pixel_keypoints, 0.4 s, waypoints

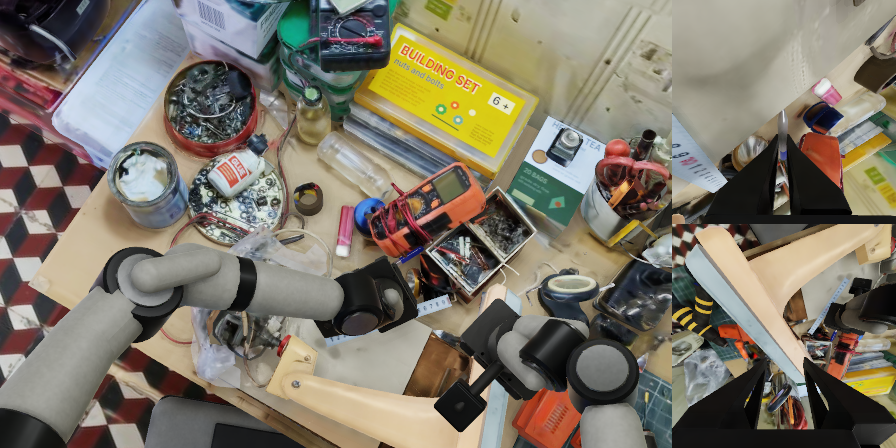R 195 163 1025, -2 28 96, -71 -68 19, 45. L 77 75 1300, 10 -32 94, -49 -84 -23, 9. Camera 1309, 1 -28 -96

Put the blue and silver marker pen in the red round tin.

R682679500679726500641674500 L548618497547561498554579497
